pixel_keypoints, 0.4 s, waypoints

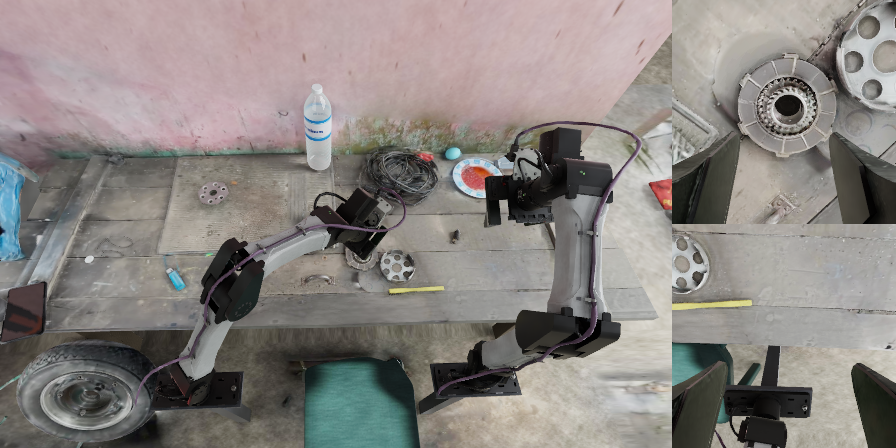R 380 -8 818, -4 12 99, 100 -4 5, 87. L 69 54 1028, 42 10 90, 69 62 -39, 64. Camera 977, 1 -54 -84

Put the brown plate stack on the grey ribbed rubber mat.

R701483500 L509537552537555545515525547
